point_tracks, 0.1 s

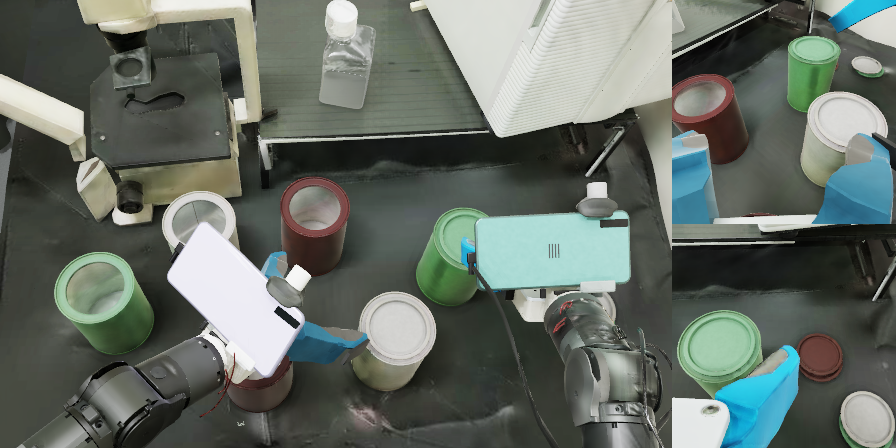R 226 33 812, -6 -37 93, 100 2 7, 93. L -25 101 775, 56 -22 79, 69 66 -30, 94. Camera 923, 7 -48 -88
0: (541.7, 291.8, 0.700)
1: (466.1, 248.4, 0.808)
2: (550.3, 249.5, 0.815)
10: (251.6, 340.5, 0.679)
11: (347.7, 337.1, 0.757)
12: (285.9, 273.4, 0.792)

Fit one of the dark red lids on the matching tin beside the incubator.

0: (553.9, 275.5, 0.711)
1: (482.0, 229.9, 0.819)
2: (566.7, 236.1, 0.823)
10: (240.4, 331.9, 0.682)
11: (336.7, 325.0, 0.761)
12: (272.8, 264.7, 0.794)
